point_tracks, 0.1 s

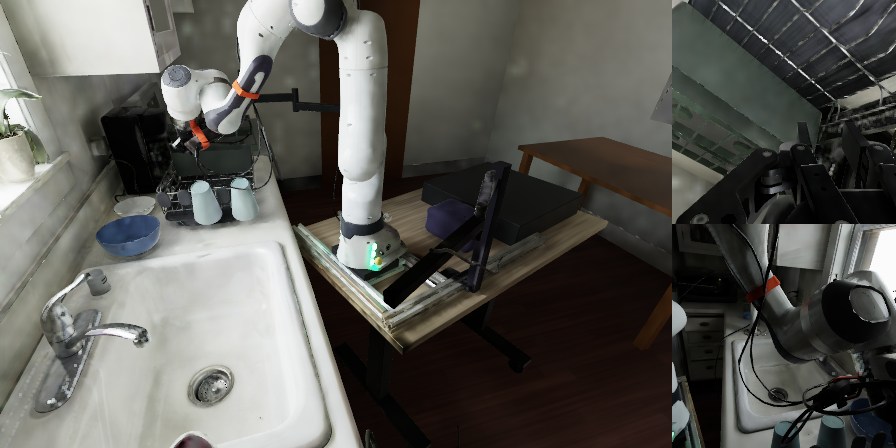R -484 -256 1173, -25 32 91, -63 66 -41, 30. Camera 605, 0 -86 -51
0: (188.7, 128.1, 1.064)
1: (199.3, 144.4, 1.183)
2: (187.4, 152.8, 1.163)

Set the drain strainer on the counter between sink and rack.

0: (191.9, 129.0, 1.028)
1: (203.2, 147.3, 1.147)
2: (191.6, 156.3, 1.126)
